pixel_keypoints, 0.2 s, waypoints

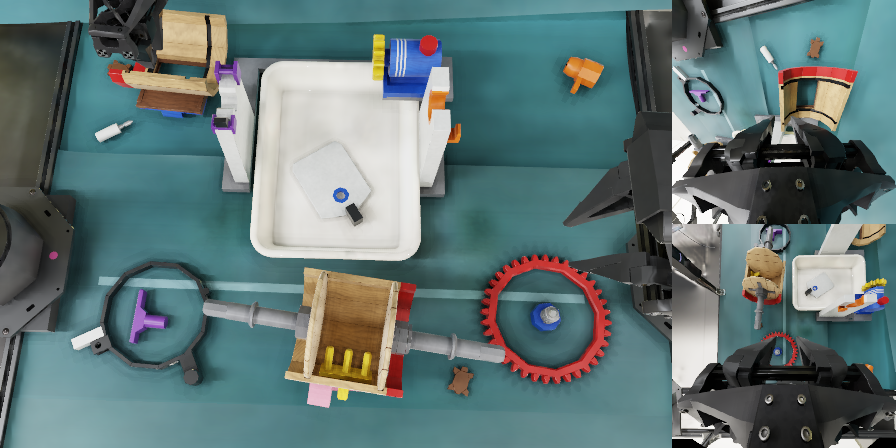R 230 16 550, -56 23 80, 3 -95 30, 35. L -238 -221 756, -1 50 87, 13 -86 49, 27. Camera 785, -1 -30 -95

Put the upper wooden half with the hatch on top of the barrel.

R871478500747573499742480501 L291144519322240515313275518
